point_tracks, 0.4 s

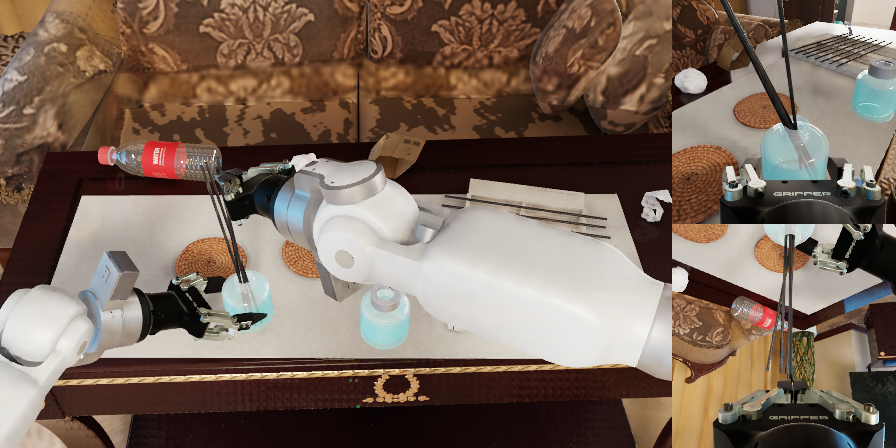R -140 -57 922, -57 -21 79, -77 47 -43, 2. L -123 108 1078, 72 -3 70, 58 58 -57, 68. Camera 886, -2 -69 -72
0: (270.5, 195.2, 0.827)
1: (228.4, 172.9, 0.927)
2: (212.9, 181.0, 0.917)
10: (176.1, 309.5, 0.994)
11: (265.5, 320.7, 1.053)
12: (233.6, 280.8, 1.103)

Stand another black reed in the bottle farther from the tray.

0: (272.0, 201.2, 0.833)
1: (229.6, 179.7, 0.933)
2: (215.8, 186.9, 0.924)
10: (176.1, 309.4, 0.994)
11: (263.6, 318.2, 1.056)
12: (235.4, 283.0, 1.100)
